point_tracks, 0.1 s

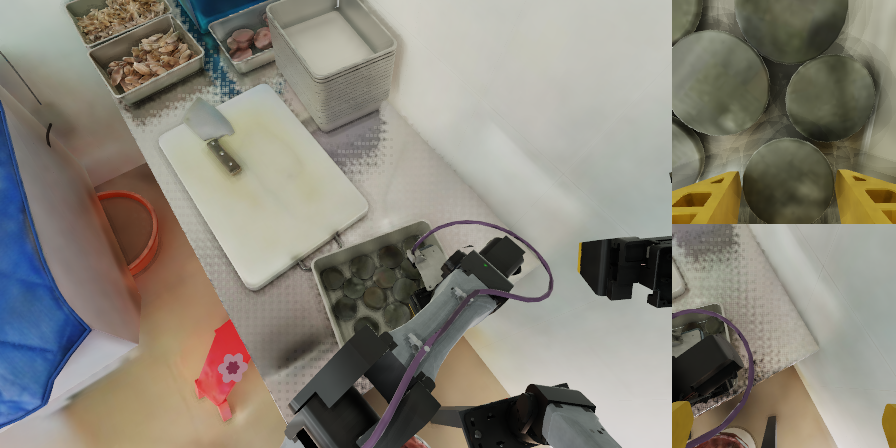R 336 25 424, -1 -25 97, 100 -9 -2, 93. L 187 149 728, -3 27 96, 91 -39 14, 44. Camera 750, 0 -44 -90
0: (752.0, 291.9, 0.308)
1: (586.4, 250.9, 0.425)
2: (688.6, 242.0, 0.423)
10: (454.7, 296.8, 0.613)
11: (448.3, 295.0, 0.733)
12: (419.1, 309.0, 0.724)

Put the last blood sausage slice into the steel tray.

0: (751.9, 292.2, 0.308)
1: (586.4, 251.1, 0.425)
2: (688.5, 242.2, 0.423)
10: (454.0, 298.3, 0.608)
11: (445.9, 296.0, 0.728)
12: (418.4, 309.3, 0.719)
